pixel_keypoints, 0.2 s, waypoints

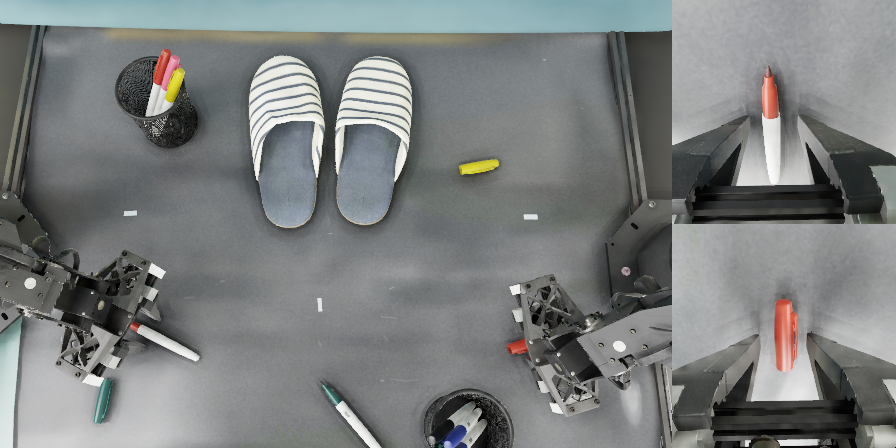R 246 151 754, -2 18 98, 28 94 -17, 32. L -246 136 766, 19 36 91, 44 -86 25, 33. Camera 784, -1 -28 -96

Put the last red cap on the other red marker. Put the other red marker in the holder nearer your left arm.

R732678505688644505702708504 L259630498323633498300693497
